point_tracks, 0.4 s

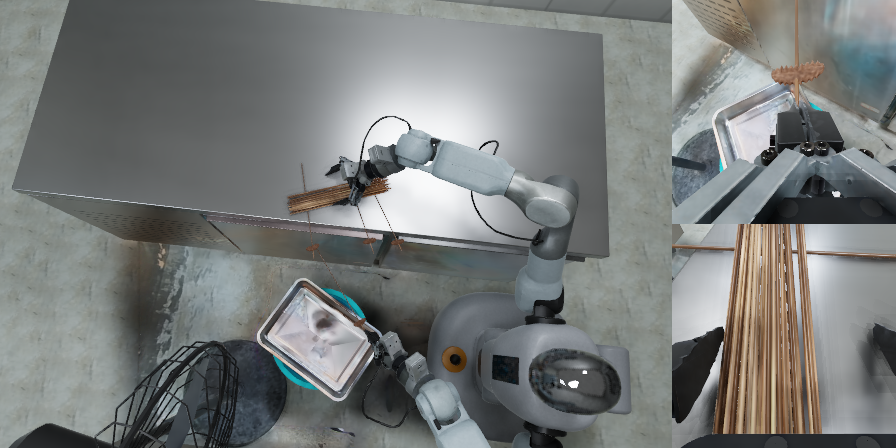R -20 -100 1332, -75 32 58, -22 -95 24, 92. L 84 308 1296, -54 -38 75, 82 -44 37, 1. Camera 2072, 0 -24 -97
0: (361.3, 174.7, 1.263)
1: (333.4, 208.0, 1.319)
2: (325.3, 172.6, 1.345)
10: (392.0, 356.3, 1.206)
11: (368.3, 329.4, 1.300)
12: (362.5, 333.2, 1.292)

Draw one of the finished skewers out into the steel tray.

0: (361.2, 174.6, 1.263)
1: (333.4, 208.0, 1.319)
2: (325.3, 172.6, 1.345)
10: (384.2, 358.6, 1.230)
11: (361.6, 331.8, 1.323)
12: (356.1, 335.7, 1.317)
